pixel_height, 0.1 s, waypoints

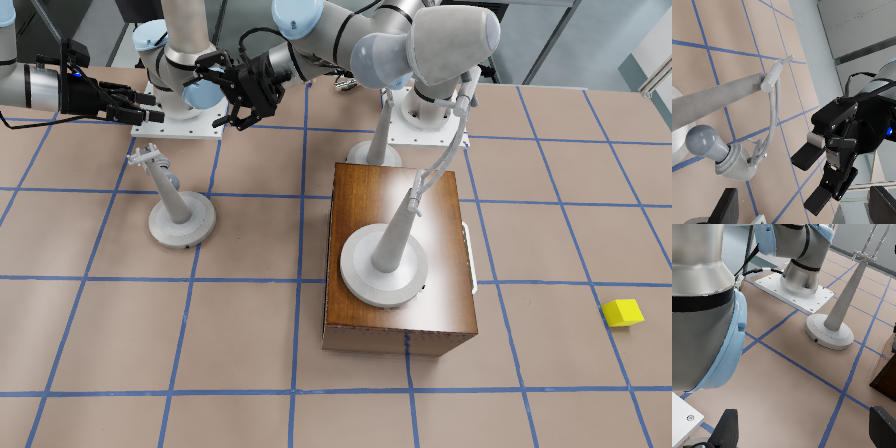R -339 586 606, 81 48 32, 50 -28 -82, 88. L -236 533 567, -90 42 -13, -44 -86 26, 87. Camera 825, 6 87 50, 100 -7 0

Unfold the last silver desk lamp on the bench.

R145110234498510498499 L195116270474494481501
